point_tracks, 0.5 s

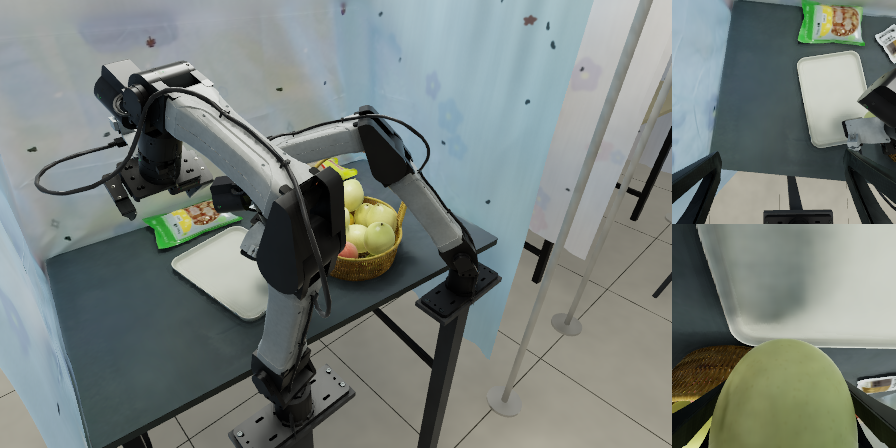R -111 42 1026, 18 60 78, -82 -35 46, 75. L -287 -37 732, -32 49 81, 75 -39 54, 98. Camera 719, -1 -82 -58
0: (271.7, 209.6, 0.933)
1: (303.6, 250.3, 1.004)
2: (271.6, 235.1, 1.048)
10: (160.2, 155.9, 0.635)
11: (193.0, 188.6, 0.763)
12: (123.1, 214.7, 0.700)

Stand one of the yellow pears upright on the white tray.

0: (275.5, 219.3, 0.945)
1: (309.8, 258.4, 1.008)
2: (281.7, 248.2, 1.053)
10: (160.3, 155.8, 0.635)
11: (193.0, 188.5, 0.763)
12: (123.1, 214.6, 0.700)
